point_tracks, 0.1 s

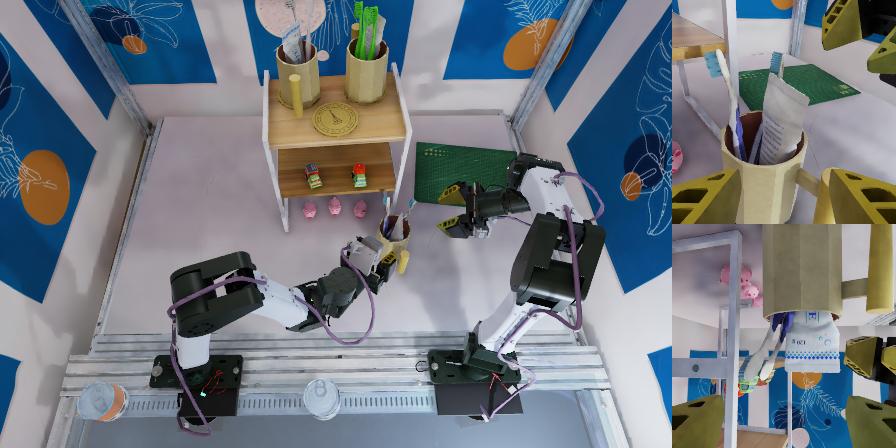R 249 -27 918, -82 15 55, -17 85 -49, 62. L 103 59 909, 62 -60 50, 78 47 -41, 44. Camera 960, -1 -50 -87
0: (498.8, 202.7, 0.852)
1: (444.9, 197.7, 0.938)
2: (443.6, 227.4, 0.898)
10: (349.4, 285.7, 0.849)
11: (393.0, 256.9, 0.896)
12: (369.8, 243.1, 0.922)

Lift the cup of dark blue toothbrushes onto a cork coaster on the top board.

0: (498.8, 202.7, 0.852)
1: (444.9, 197.8, 0.938)
2: (443.6, 227.4, 0.898)
10: (365.0, 299.3, 0.831)
11: (401.3, 269.3, 0.901)
12: (375.4, 258.2, 0.922)
